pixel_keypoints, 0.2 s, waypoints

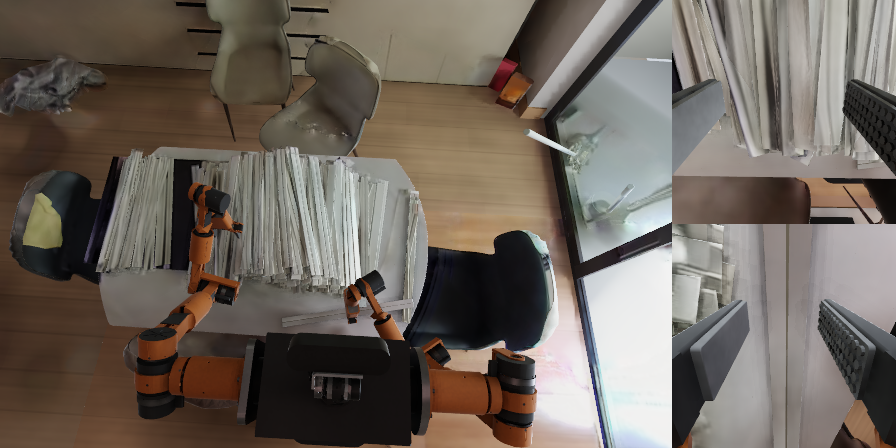R 49 319 1395, -2 37 93, 15 92 -36, 46. L -379 39 1311, -1 39 92, 100 5 -1, 73. Camera 1463, 2 -38 -93

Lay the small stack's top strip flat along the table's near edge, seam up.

R515621504511614505514644502 L383497500405518500379516500
